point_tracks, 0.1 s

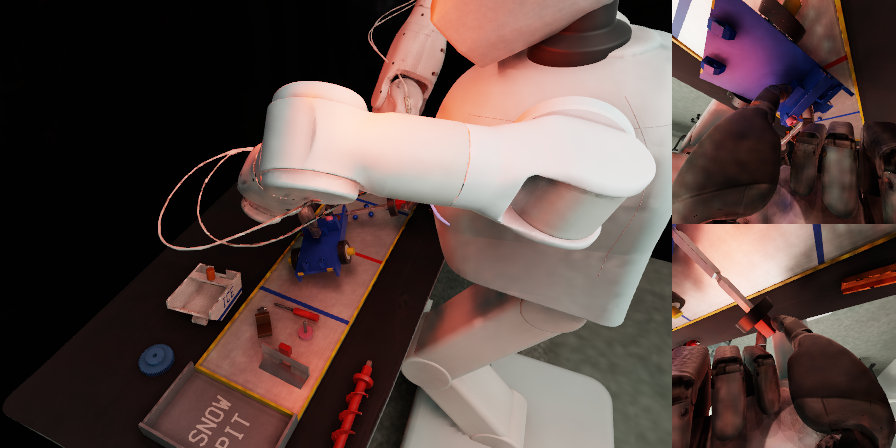R 151 -47 1008, -10 83 54, 14 -53 84, 15, tips -48 -82 194, -47 -106 196, -28 -77 96, -8 -81 90, 9 -89 81. L -36 5 987, 3 67 74, 24 -72 65, 25, tips -52 76 194, -50 110 195, -29 79 95, -10 81 92, 9 87 82. Camera 765, 0 -73 -68
0: (414.5, 153.5, 0.942)
1: (403.7, 206.8, 0.993)
2: (404.0, 199.1, 1.022)
3: (-0.048, -0.082, 0.194)
4: (-0.047, -0.106, 0.196)
5: (-0.028, -0.077, 0.096)
6: (-0.008, -0.081, 0.090)
7: (0.009, -0.089, 0.081)
10: (316.3, 185.9, 0.898)
11: (322.2, 219.0, 1.002)
12: (316.7, 234.0, 0.972)
13: (-0.052, 0.076, 0.194)
14: (-0.050, 0.110, 0.195)
15: (-0.029, 0.079, 0.095)
16: (-0.010, 0.081, 0.092)
17: (0.009, 0.087, 0.082)

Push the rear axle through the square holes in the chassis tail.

0: (412.8, 153.9, 0.945)
1: (402.2, 205.4, 1.001)
2: (402.4, 201.1, 1.018)
4: (-0.047, -0.105, 0.195)
10: (316.4, 185.9, 0.898)
11: (320.7, 223.0, 0.994)
12: (318.3, 229.7, 0.981)
13: (-0.052, 0.076, 0.195)
